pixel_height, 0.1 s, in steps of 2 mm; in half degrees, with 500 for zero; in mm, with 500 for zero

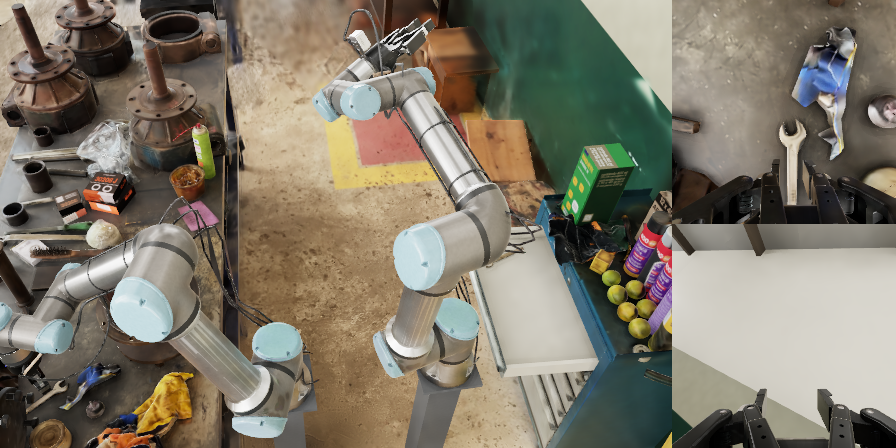R 207 735 1322, 75 -37 54, 38 -43 -82, 56. L -749 1419 753, 0 100 0, 70 0 -71, 28. Camera 2138, 0 73 68, 100 0 0

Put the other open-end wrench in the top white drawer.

R423025702 L043386359500500500499
